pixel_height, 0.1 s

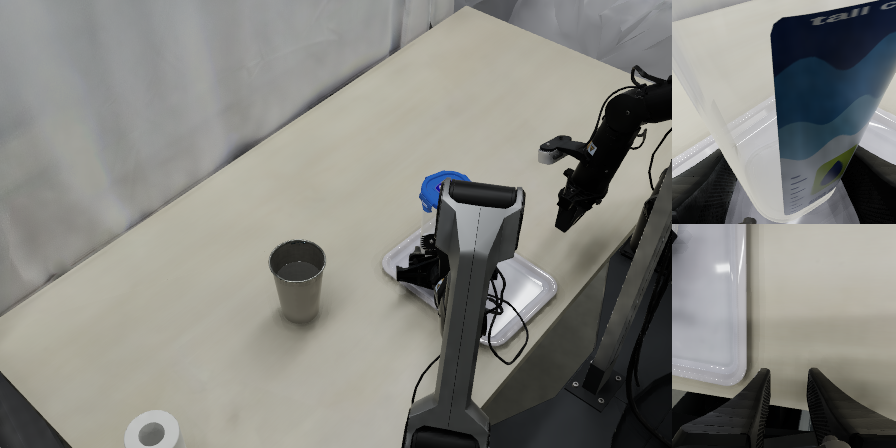R 387 883 860, -25 96 -13, 66 27 70, 25. L 174 937 830, -2 39 92, 100 1 2, 68. Camera 964, 0 72 69, 100 1 0

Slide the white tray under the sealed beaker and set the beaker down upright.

R561205100502507507501 L441254027501499499459
